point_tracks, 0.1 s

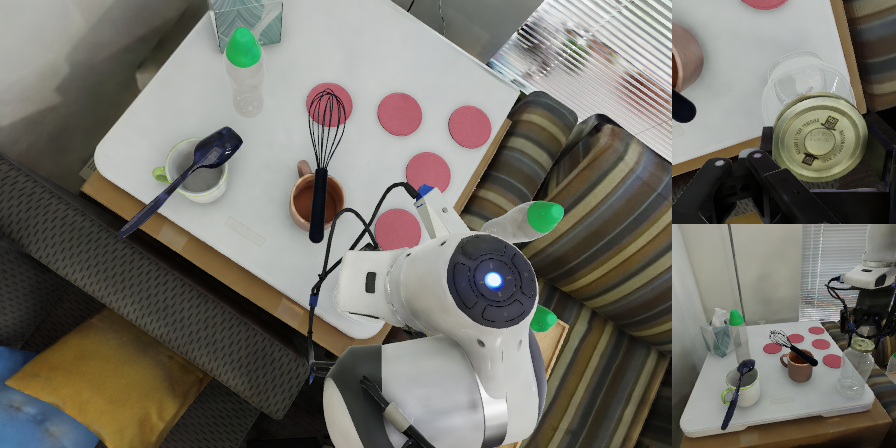R 62 101 681, -15 16 98, 61 79 -4, 66. Camera 852, 14 -17 -97
0: (402.6, 292.4, 0.564)
1: (360.6, 270.6, 0.683)
2: (397.3, 318.2, 0.680)

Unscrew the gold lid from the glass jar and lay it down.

0: (406.5, 293.0, 0.550)
1: (371.4, 281.9, 0.668)
2: (391.6, 308.1, 0.666)
